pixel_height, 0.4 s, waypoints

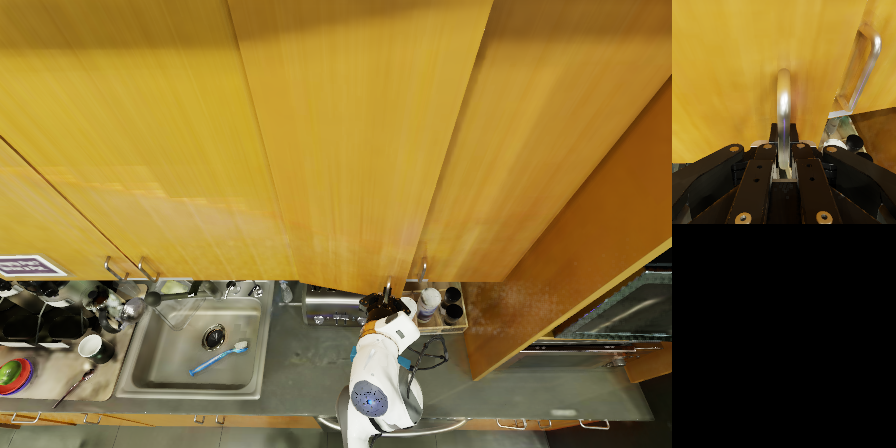R 109 862 383, 21 51 83, 97 -1 -24, 10. Camera 1553, -3 82 58, 100 3 0

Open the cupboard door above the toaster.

R375316692502529501490
